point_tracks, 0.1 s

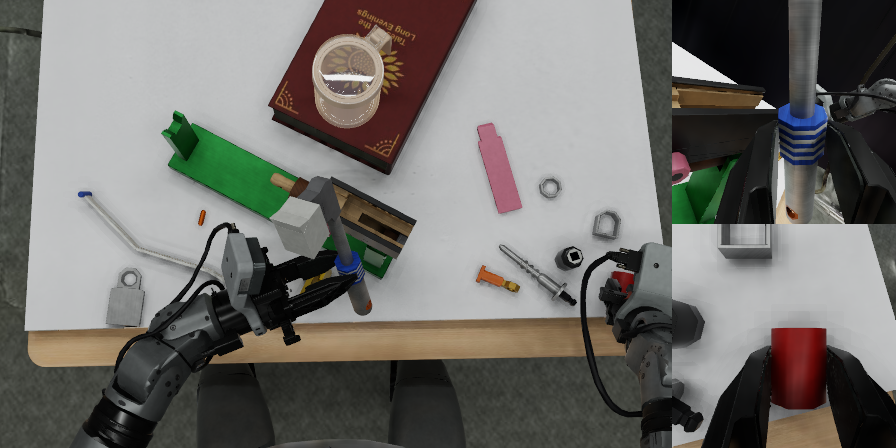R 353 78 935, 12 -34 93, 97 22 -4, 28. L 6 45 766, 93 -37 3, 31 71 -63, 25. Camera 952, 0 -18 -98
0: (649.0, 333.4, 0.823)
1: (603.7, 283.1, 0.936)
2: (642.2, 291.9, 0.934)
10: (230.8, 313.3, 0.762)
11: (349.0, 285.9, 0.752)
12: (335.2, 252.5, 0.780)

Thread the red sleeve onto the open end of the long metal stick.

0: (647.0, 333.5, 0.824)
1: (612.8, 286.5, 0.937)
2: (628.9, 290.1, 0.936)
10: (230.7, 313.2, 0.762)
11: (345.0, 276.2, 0.759)
12: (338.8, 261.3, 0.772)
